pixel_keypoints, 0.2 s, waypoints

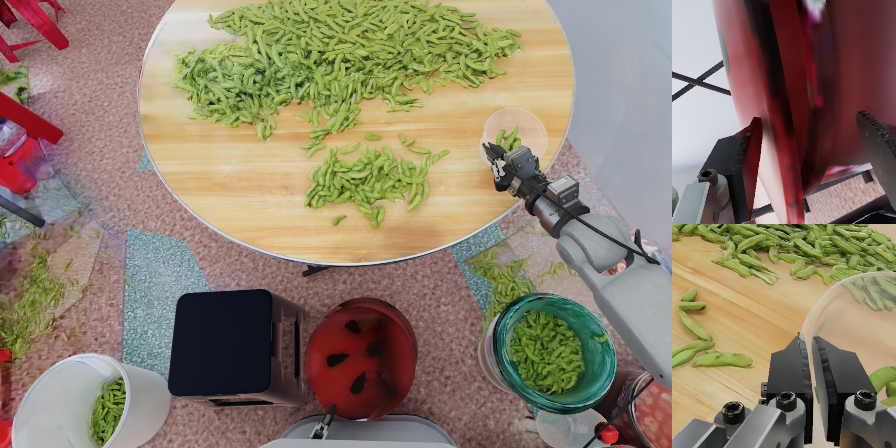R 317 -164 879, -31 -65 69, 86 -51 -10, 8. L -10 528 1182, 47 -63 62, -11 65 75, 47. Camera 880, -6 -38 -92

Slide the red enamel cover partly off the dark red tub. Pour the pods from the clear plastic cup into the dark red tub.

R685432497646386496654379497 L475839499495782495498773505
